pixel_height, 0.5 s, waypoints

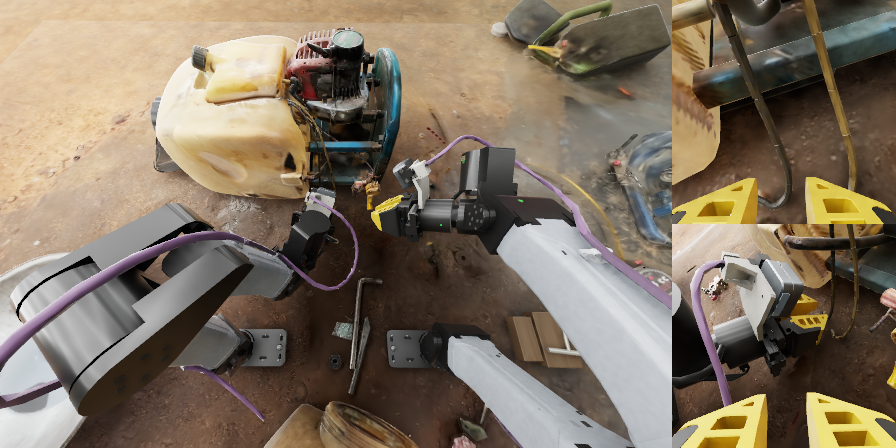R 86 396 194, -82 49 29, 52 43 74, 16. L -44 518 271, 13 43 89, 96 18 -23, 20. Camera 557, 0 92 39, 100 0 0

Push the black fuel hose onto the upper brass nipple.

R379213162500500499498 L321201033501501499499
